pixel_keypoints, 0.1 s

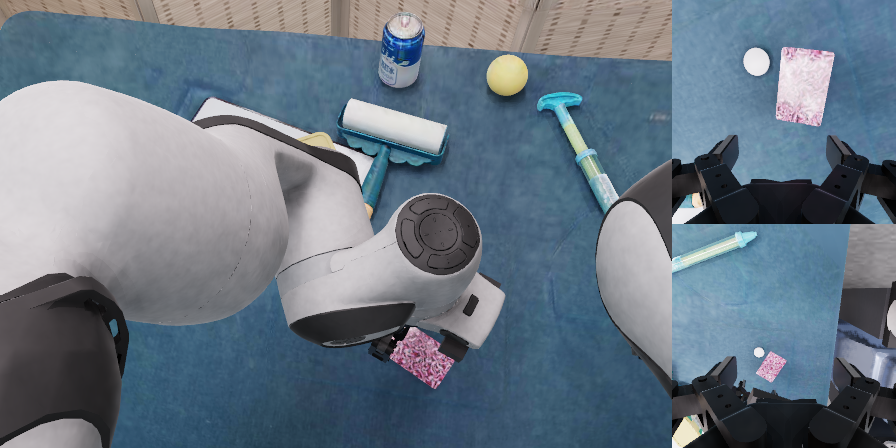R 264 66 594, -1 46 89, -8 88 -46, 85. L 83 112 854, 1 32 95, -50 82 -27, 77. Camera 876, 0 -48 -88

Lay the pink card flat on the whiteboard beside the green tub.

L590605508557704491600615504
